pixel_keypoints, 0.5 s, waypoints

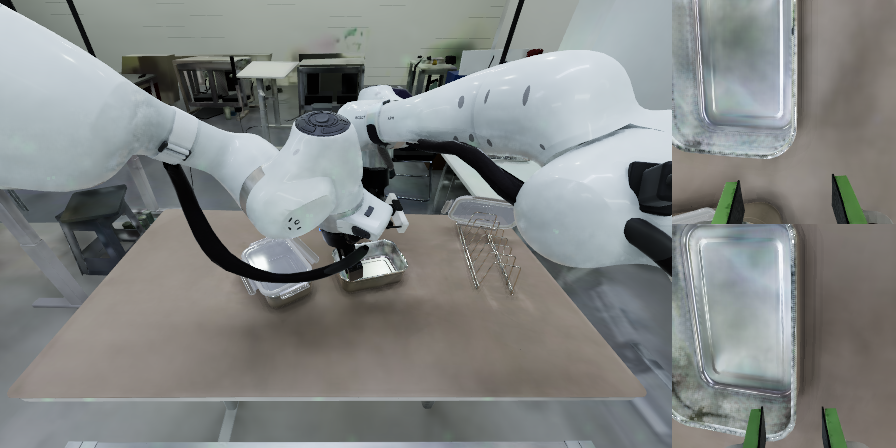R 107 5 772, 5 92 39, -29 -36 89, 33. L 23 85 617, 12 61 78, 32 73 -61, 54. Camera 566, 3 -80 -60

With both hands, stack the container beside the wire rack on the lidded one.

R539439500544508496535497505 L522526532528585541520554518
